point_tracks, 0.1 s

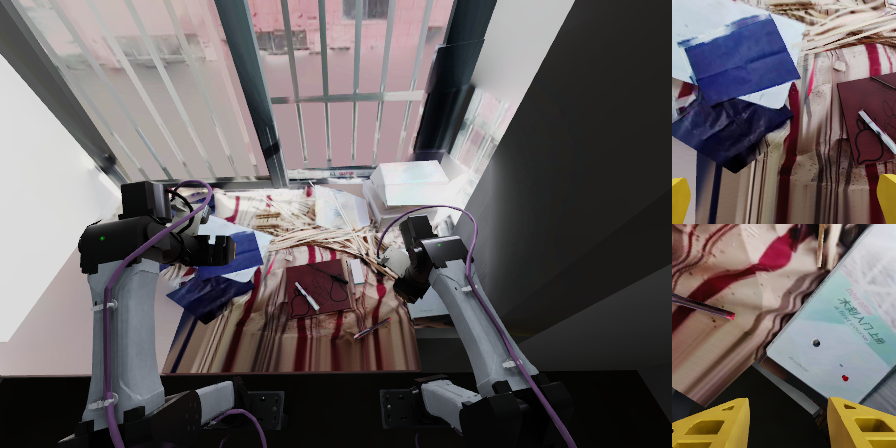R 190 157 679, 6 44 90, 64 -70 30, 35. L -297 61 600, 0 15 99, 100 0 0, 93. Camera 821, -2 -63 -78
0: (420.8, 272.7, 0.571)
1: (404.1, 293.9, 0.671)
2: (416.2, 277.2, 0.687)
10: (172.5, 247.7, 0.482)
11: (229.9, 250.8, 0.600)
12: (180.1, 251.1, 0.601)

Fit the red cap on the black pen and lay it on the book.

0: (412.4, 279.2, 0.580)
1: (403.2, 301.0, 0.677)
2: (410.5, 281.7, 0.696)
